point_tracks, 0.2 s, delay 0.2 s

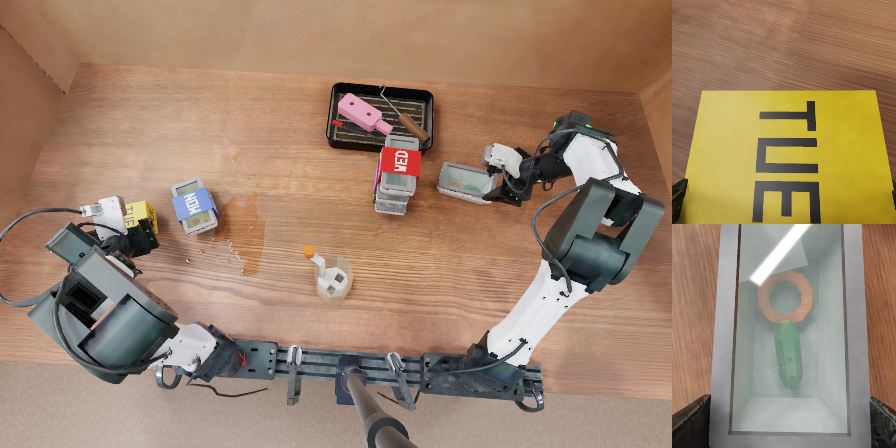R 362 -94 892, -46 13 88, 30 -91 29, 70. L -454 5 850, -21 -45 87, 96 -24 11, 81. Camera 858, 1 -37 -93
0: (539.6, 170.3, 0.787)
1: (488.3, 200.7, 0.879)
2: (495.4, 166.8, 0.906)
10: (115.3, 254.4, 0.746)
11: (154.2, 220.9, 0.855)
12: (107.6, 231.8, 0.844)

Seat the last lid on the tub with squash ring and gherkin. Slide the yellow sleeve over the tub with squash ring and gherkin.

0: (538.0, 170.6, 0.789)
1: (487.0, 200.6, 0.881)
2: (493.9, 167.7, 0.907)
10: (115.4, 254.4, 0.746)
11: (144.8, 223.0, 0.853)
12: (117.1, 229.5, 0.846)
